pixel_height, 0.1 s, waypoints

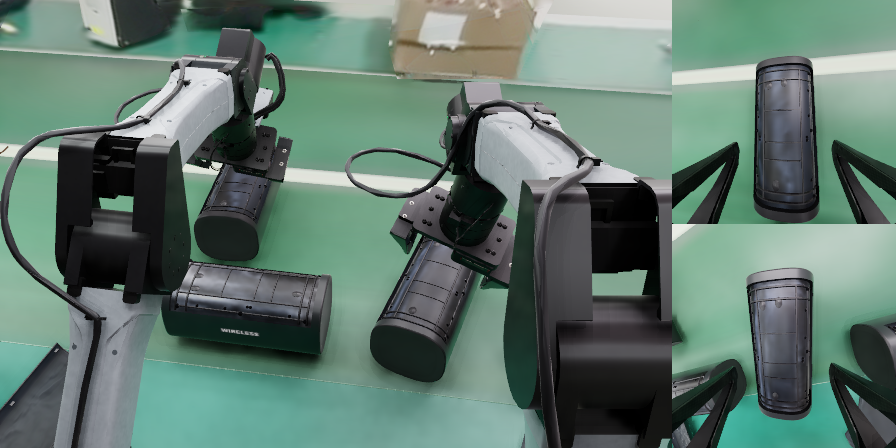R 137 520 545, -6 95 32, 89 20 -42, 98. L -143 527 758, -7 84 54, 98 16 -12, 98. Camera 647, 0 64 76, 100 0 0

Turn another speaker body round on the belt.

R447264125500498500501 L241167120501501500500
